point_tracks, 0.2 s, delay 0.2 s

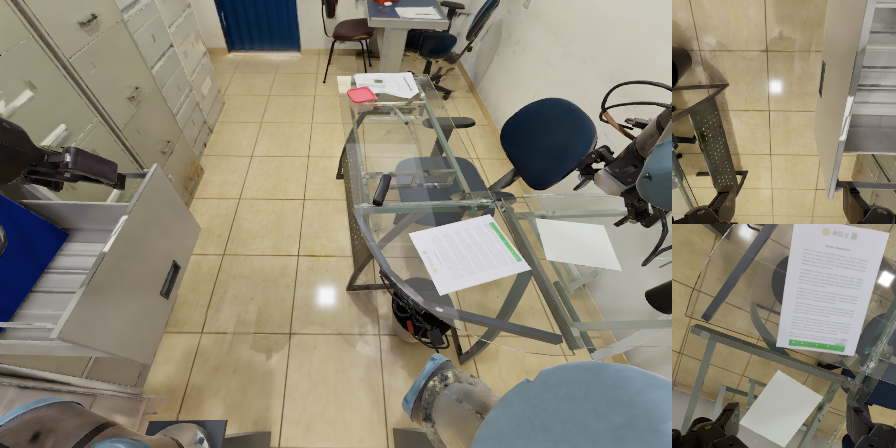R 519 -38 542, 26 41 87, -40 -78 48, 88. L -368 -61 413, 0 14 99, -100 0 0, 88. Camera 732, 1 -58 -81
0: (642.3, 169.1, 0.437)
1: (623.1, 226.0, 0.516)
2: (576.1, 185.3, 0.568)
10: (-6.1, 151.9, 0.295)
11: (57.0, 183.7, 0.414)
12: (128.1, 183.4, 0.413)

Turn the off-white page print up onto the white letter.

0: (643.9, 170.3, 0.457)
1: (623.7, 229.0, 0.531)
2: (584.7, 187.3, 0.587)
